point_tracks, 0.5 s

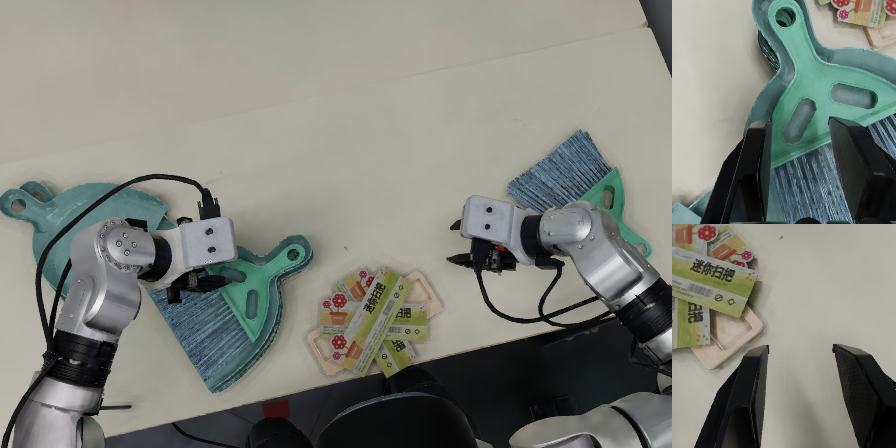R 152 24 896, -69 10 72, 16 -95 28, 38. L -137 51 851, 55 15 82, 16 95 -28, 32. Camera 937, 0 -27 -96
0: (542.0, 234.9, 0.810)
1: (454.2, 265.1, 0.888)
2: (459.2, 221.5, 0.904)
10: (144.8, 255.2, 0.753)
11: (224.5, 287.4, 0.844)
12: (219.4, 245.5, 0.859)

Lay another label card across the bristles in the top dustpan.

0: (598.9, 237.5, 0.811)
1: (503.2, 253.8, 0.893)
2: (518.2, 209.1, 0.909)
10: (183.1, 252.3, 0.751)
11: (247.3, 300.0, 0.843)
12: (251.4, 252.9, 0.859)
